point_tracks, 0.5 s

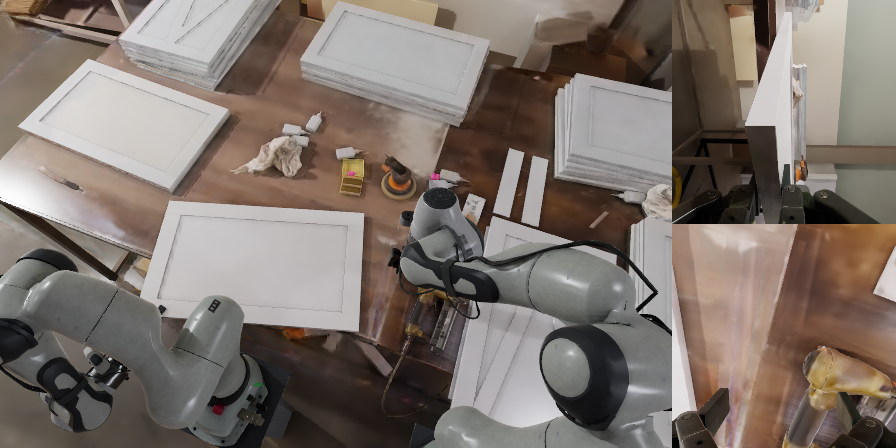R 218 136 1164, 1 55 84, 100 7 -6, 88. L -513 258 1217, 52 -73 44, 2 -51 -86, 17. Camera 1203, 0 -47 -88
0: (420.1, 251.3, 1.063)
1: (394.2, 270.7, 1.167)
2: (432.6, 273.6, 1.161)
10: (131.9, 346.4, 1.164)
11: (159.8, 309.2, 1.201)
12: (164.1, 313.3, 1.233)

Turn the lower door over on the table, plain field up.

0: (419.8, 253.5, 1.063)
1: (393.1, 274.9, 1.162)
2: (431.6, 277.6, 1.158)
10: (133.7, 346.2, 1.169)
11: (162.2, 310.1, 1.209)
12: (164.7, 312.1, 1.226)
